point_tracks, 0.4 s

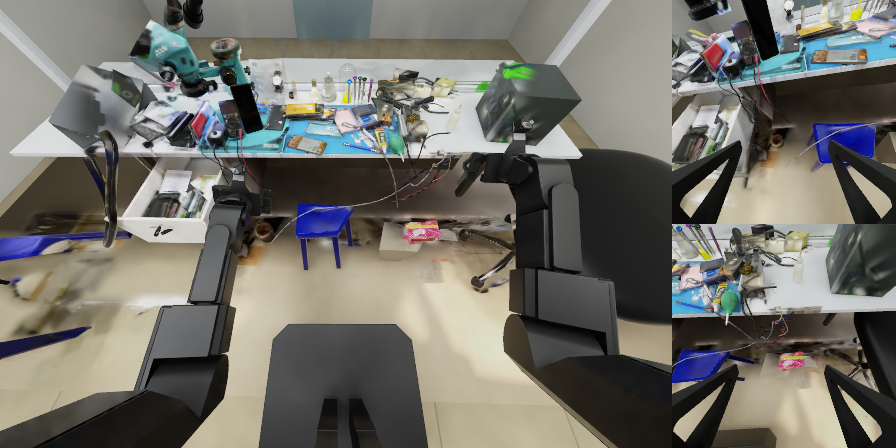R 399 -156 569, 4 -35 94, 100 5 -3, 99. L -259 -96 632, -11 -48 87, 98 8 16, 99. Base. Camera 574, 0 -50 -87
0: (519.6, 170.6, 0.456)
1: (462.5, 164.8, 0.571)
2: (507.9, 166.5, 0.567)
10: (236.7, 208.6, 0.527)
11: (269.4, 193.7, 0.641)
12: (227.3, 189.5, 0.622)
base: (0.000, 0.000, 0.000)

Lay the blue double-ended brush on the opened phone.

0: (519.5, 170.6, 0.456)
1: (462.5, 164.9, 0.571)
2: (507.9, 166.5, 0.567)
10: (236.7, 208.6, 0.527)
11: (269.4, 193.6, 0.641)
12: (227.3, 189.5, 0.622)
base: (0.021, -0.001, -0.006)
